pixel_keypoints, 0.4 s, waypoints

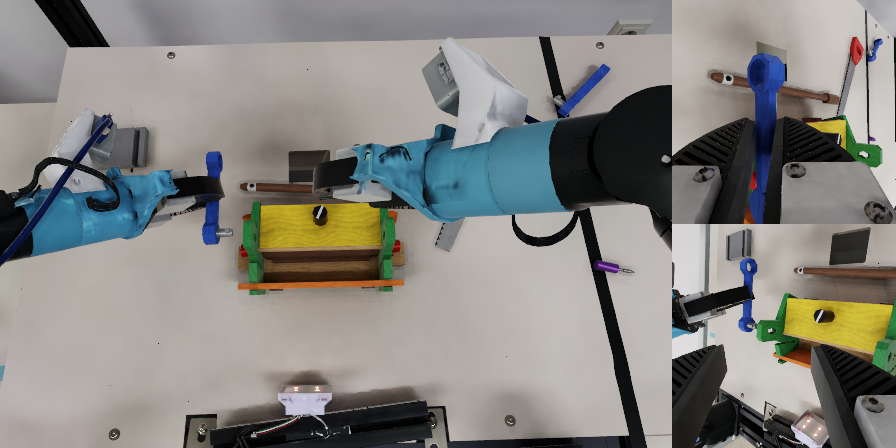R 17 -30 432, -66 3 75, 75 10 65, 60. L -148 -34 550, 65 -19 73, 69 -26 -68, 13. Camera 619, 0 -34 -94

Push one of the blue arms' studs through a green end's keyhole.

R683494472538485519607500497 L277488519381462528373470511
